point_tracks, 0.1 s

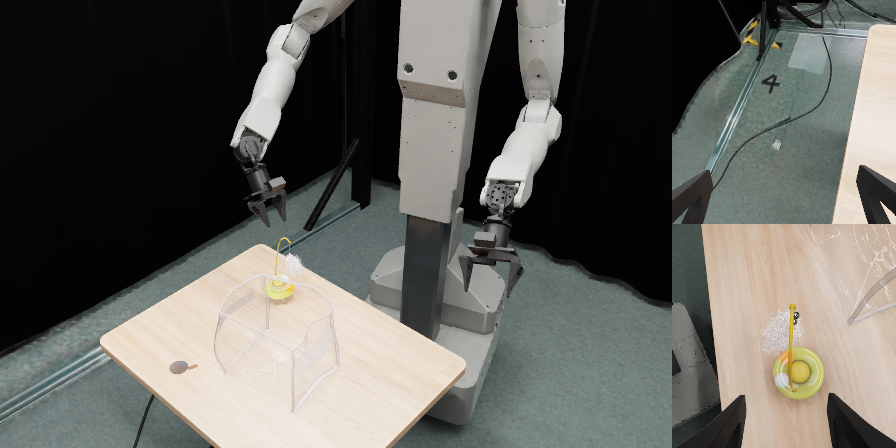R -167 -10 1884, 37 93 4, -80 34 -49, 49. L 334 144 1505, -21 95 -25, -90 -9 43, 89. Base. Camera 1300, 0 -83 -56
0: (259.1, 179.9, 1.880)
1: (286.1, 216.1, 1.901)
2: (264.8, 224.7, 1.867)
10: (495.5, 237.6, 1.535)
11: (463.0, 286.2, 1.529)
12: (512.4, 292.4, 1.482)
base: (0.000, 0.000, 0.000)

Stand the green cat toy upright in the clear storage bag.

0: (261.8, 188.8, 1.882)
1: (288.1, 225.0, 1.900)
2: (269.0, 233.0, 1.870)
10: (495.5, 237.6, 1.535)
11: (463.1, 286.2, 1.529)
12: (512.4, 292.4, 1.482)
base: (0.000, 0.000, -0.001)
